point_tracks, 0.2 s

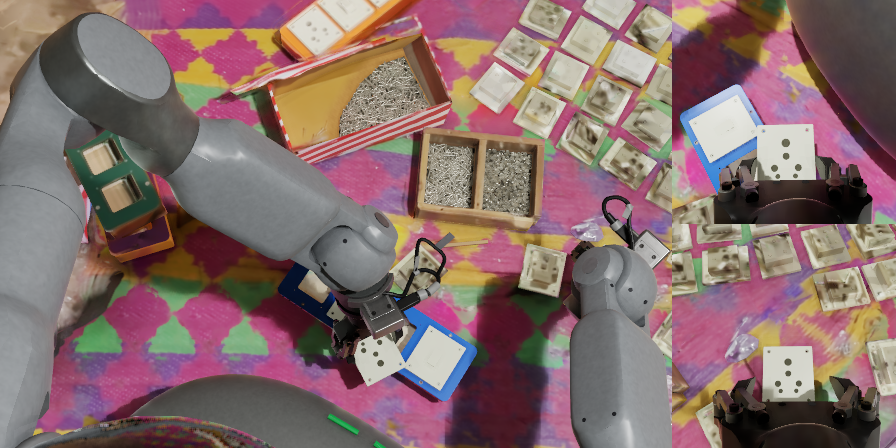R 420 78 1286, 30 1 95, 70 68 -22, 83. L 55 183 1206, 12 52 84, -89 43 -14, 64. Camera 1304, 0 -31 -95
0: (610.5, 279.0, 1.172)
1: (583.7, 251.8, 1.298)
2: (635.3, 298.4, 1.275)
10: (366.6, 314.6, 1.105)
11: (348.3, 363.9, 1.200)
12: (399.7, 337.4, 1.212)

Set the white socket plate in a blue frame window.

0: (610.5, 279.0, 1.172)
1: (583.7, 252.0, 1.298)
2: (635.3, 298.5, 1.275)
10: (359.3, 313.5, 1.105)
11: (354.9, 360.4, 1.201)
12: (386.8, 336.1, 1.212)
